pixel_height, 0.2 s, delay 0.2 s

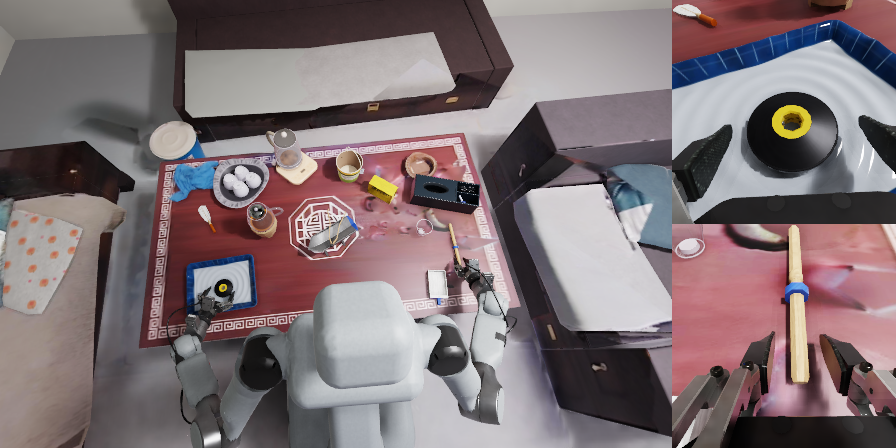R 549 1386 383, -5 68 73, 100 0 7, 41. L -488 1385 253, 16 56 81, 98 0 -20, 100. Camera 1411, 0 93 37, 100 0 0

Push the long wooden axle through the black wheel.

R459258019500500500498 L224288019499499500500
